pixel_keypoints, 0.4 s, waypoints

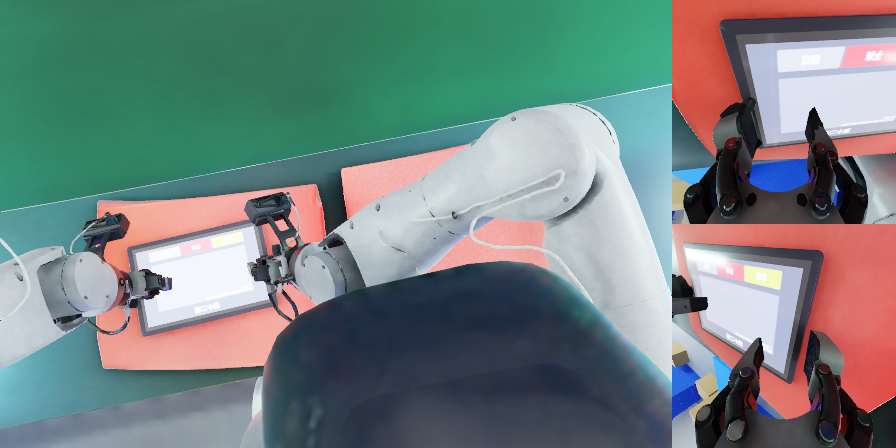R -128 70 906, -59 1 81, 78 -25 57, 47. L -324 111 906, 13 12 98, 97 -24 -10, 51. Camera 958, 0 -15 -99

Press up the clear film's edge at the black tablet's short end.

R460567502409568504439552500 L280595501337586501298601501
